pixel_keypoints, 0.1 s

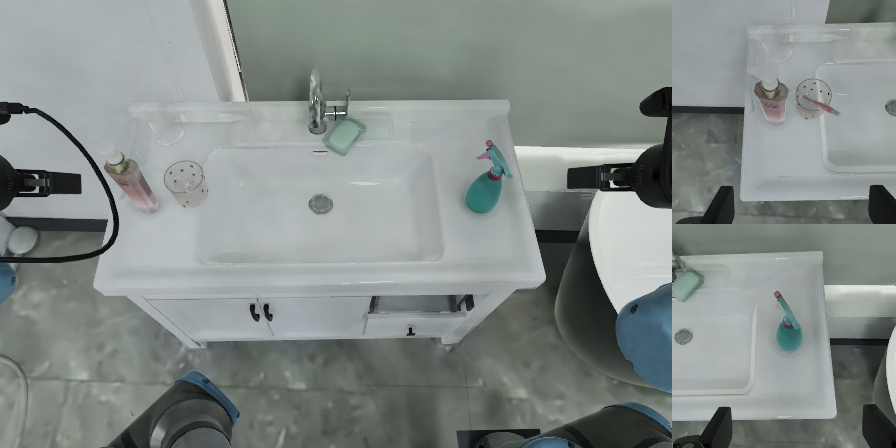R 374 -62 645, -3 -6 100, 100 -1 3, 87. L -416 -56 657, -2 -6 100, 100 0 2, 88. Camera 972, 1 -46 -89

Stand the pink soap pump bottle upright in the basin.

R826429500724435500801434500 L157428583251429565182426570
